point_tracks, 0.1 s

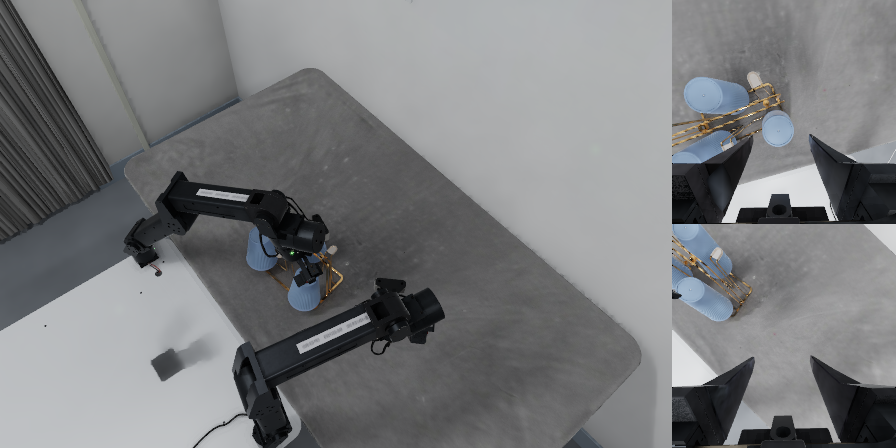R 108 213 1053, 3 19 98, 99 10 -5, 73. L -71 100 1162, 25 49 83, 43 71 -55, 74. Camera 1224, 0 -54 -84
0: (391.5, 325.9, 0.935)
1: (365.1, 323.1, 1.055)
2: (409.5, 327.8, 1.050)
10: (288.1, 243.3, 1.062)
11: (313.5, 282.9, 1.136)
12: (297.3, 252.0, 1.188)

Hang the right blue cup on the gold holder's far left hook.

0: (391.4, 325.9, 0.935)
1: (364.9, 323.2, 1.055)
2: (409.8, 327.9, 1.050)
10: (289.5, 245.5, 1.070)
11: (313.8, 284.8, 1.145)
12: (297.9, 253.7, 1.196)
